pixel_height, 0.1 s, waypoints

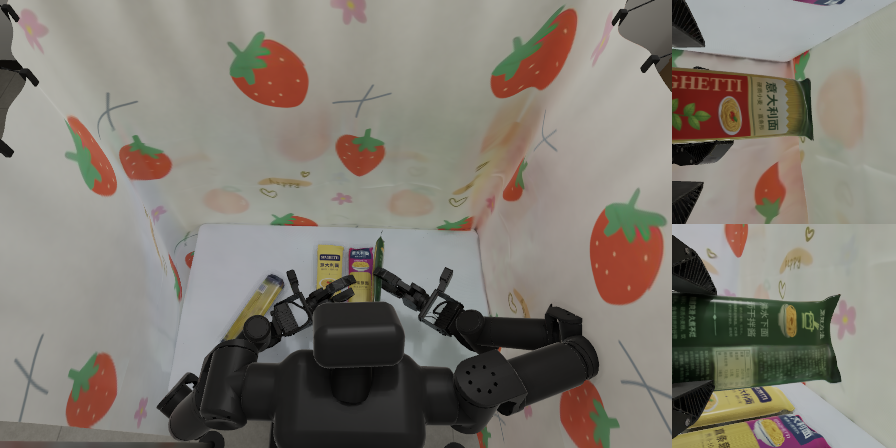R 136 1165 455, -78 19 59, 22 98 -3, 74. L 78 1154 431, 88 0 47, 0 -100 -1, 108. Camera 1333, 1 88 48, 100 -1 0

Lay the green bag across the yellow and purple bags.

R376273175501496516483 L359282180499499500499
